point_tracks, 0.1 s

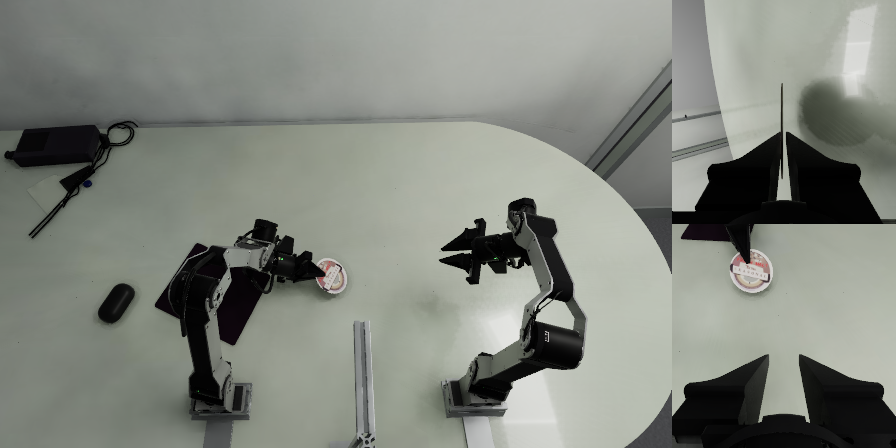R 262 74 941, -70 19 69, 30 -80 52, 29. L -39 134 1039, 86 27 44, -52 45 73, 3. Camera 1004, 2 -54 -84
0: (493.8, 247.7, 0.859)
1: (443.4, 263.6, 0.929)
2: (446.5, 246.3, 0.954)
10: (279.5, 264.3, 0.986)
11: (319.0, 276.0, 1.048)
12: (323.3, 272.8, 1.031)

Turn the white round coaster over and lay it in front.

0: (493.7, 247.7, 0.859)
1: (443.2, 263.8, 0.928)
2: (446.4, 246.2, 0.954)
10: (276.9, 265.7, 0.991)
11: (316.7, 277.2, 1.051)
12: (320.3, 274.4, 1.037)
